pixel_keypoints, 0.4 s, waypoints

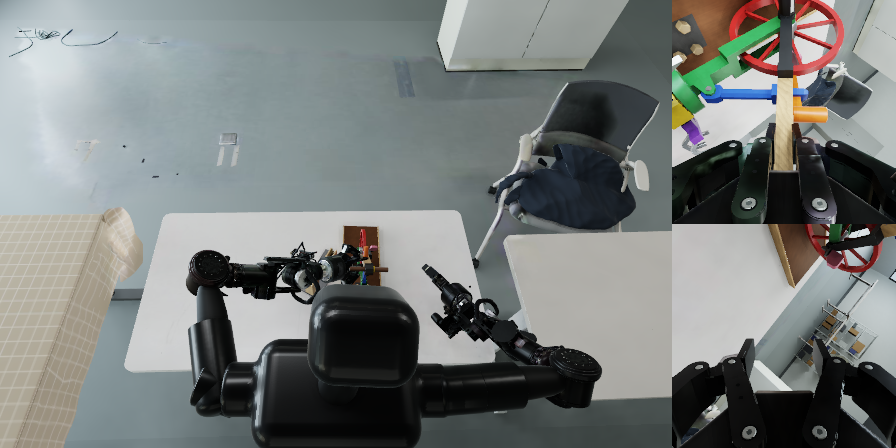R 301 156 1211, -33 -41 85, -61 -60 -52, 58. L 86 118 1186, 71 -8 70, 2 -99 -13, 17. Camera 1267, 2 -54 -84

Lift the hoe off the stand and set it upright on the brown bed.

R615604500598581498589564502 L499577488528563490527573488
